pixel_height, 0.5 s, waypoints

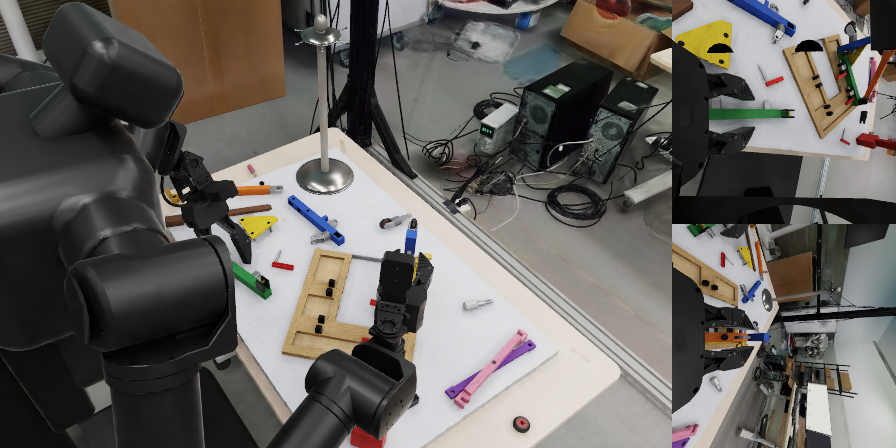R 133 800 731, 20 26 94, 98 1 -21, 34. L -218 959 851, 38 86 -33, -65 0 -76, 55. Camera 977, 0 70 72, 100 0 0

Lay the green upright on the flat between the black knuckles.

R409260177500500500501 L236268018500500500445
